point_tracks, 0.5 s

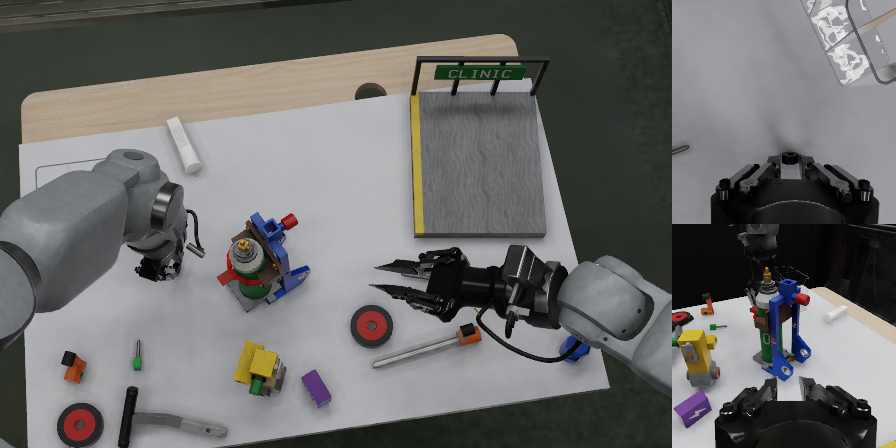R 57 70 1200, -83 -6 55, 29 -90 34, 23. L -230 64 1319, 2 33 95, 32 -90 30, 18. Camera 1270, 0 -35 -94
0: (463.0, 286.1, 1.134)
1: (375.1, 292.4, 1.193)
2: (384.1, 262.3, 1.208)
10: (158.9, 243.3, 1.205)
11: (180.4, 256.9, 1.324)
12: (170.6, 281.0, 1.313)

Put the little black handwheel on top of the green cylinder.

0: (463.5, 284.3, 1.133)
1: (375.5, 290.3, 1.192)
2: (384.5, 260.2, 1.206)
10: (154.4, 238.8, 1.189)
11: (178.4, 257.6, 1.305)
12: (173.7, 270.7, 1.300)
